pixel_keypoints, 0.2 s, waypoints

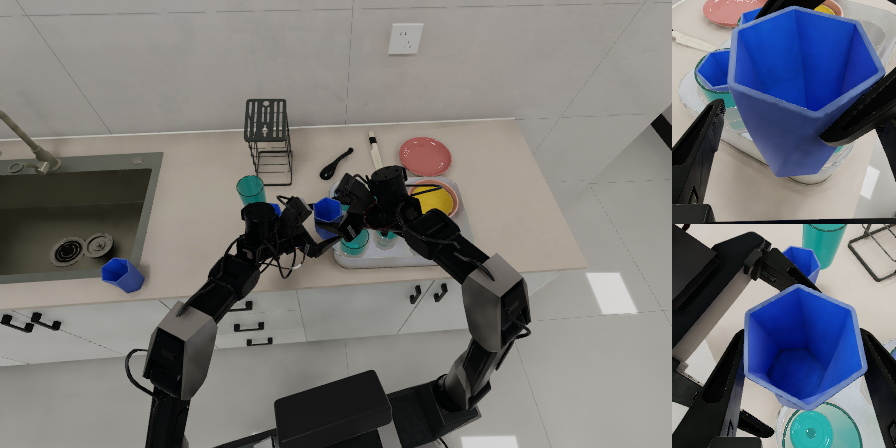R -18 -25 775, -82 -8 57, 41 -78 48, 61. L -21 -6 803, 80 -33 51, 56 72 -41, 95. Camera 869, 2 -52 -85

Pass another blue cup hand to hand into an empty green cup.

R539489500488493513495473487 L441526493501529492472472495
